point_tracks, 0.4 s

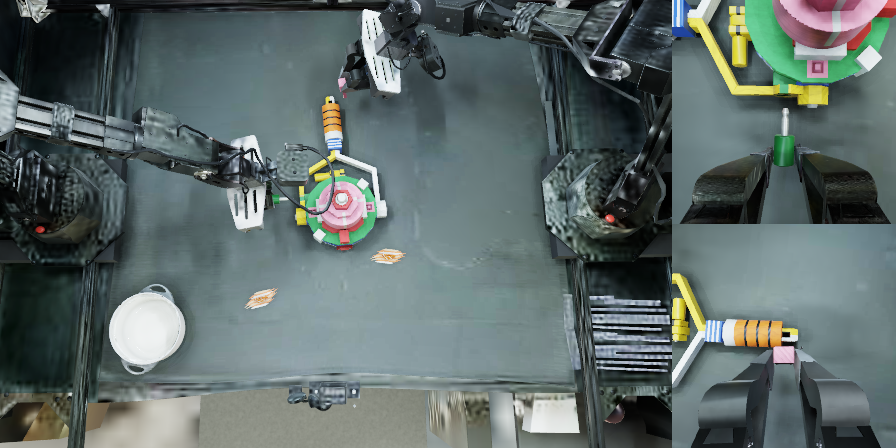R 17 -248 986, -48 31 82, -14 -95 28, 15. L -117 -43 976, 32 22 92, 10 96 -26, 15. Camera 990, 0 -24 -97
0: (382.9, 44.2, 0.888)
1: (347.1, 92.0, 0.981)
2: (344.3, 74.5, 0.991)
10: (235.1, 179.0, 0.866)
11: (269.4, 208.6, 0.972)
12: (267.9, 189.6, 0.981)

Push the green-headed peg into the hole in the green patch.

0: (378.1, 47.0, 0.894)
1: (337.4, 86.9, 0.987)
2: (336.0, 76.7, 0.991)
10: (236.2, 180.1, 0.872)
11: (268.8, 205.5, 0.981)
12: (267.9, 194.7, 0.986)
